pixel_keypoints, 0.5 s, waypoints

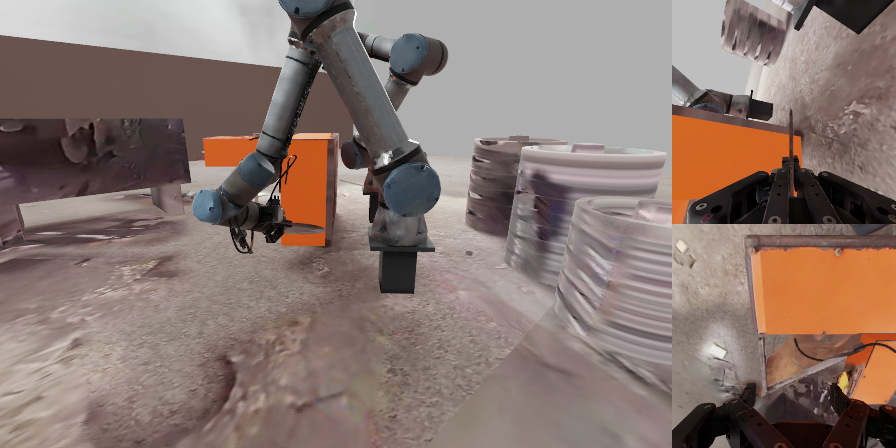R -168 -576 1460, -47 84 28, -5 29 -95, 88. L -150 1 1007, 45 13 88, -1 99 -15, 6. Camera 453, 0 -95 -30

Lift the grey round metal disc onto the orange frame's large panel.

L425486491450500493450491492
